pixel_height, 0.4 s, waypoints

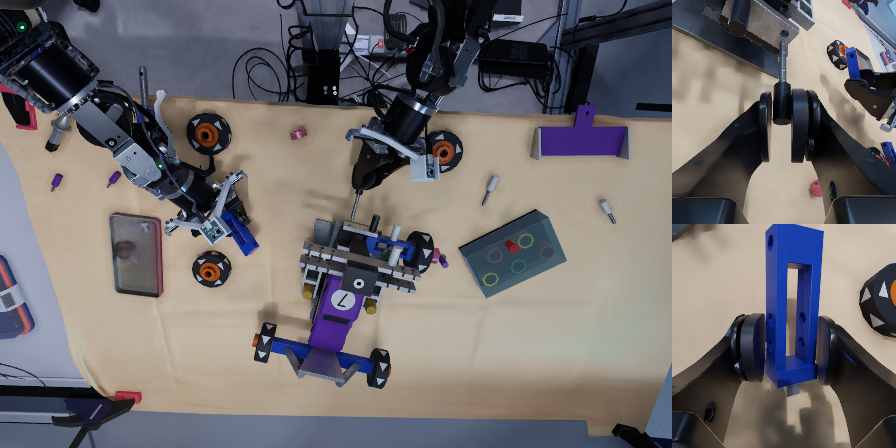R -196 629 -230, 37 60 -71, -80 -18 -57, 34. L 30 587 -140, -43 25 -87, -75 -64 19, 11. Camera 679, -2 94 -34, 100 2 0

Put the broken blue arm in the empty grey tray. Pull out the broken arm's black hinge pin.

R170237049530554494488 L363183092500500500489
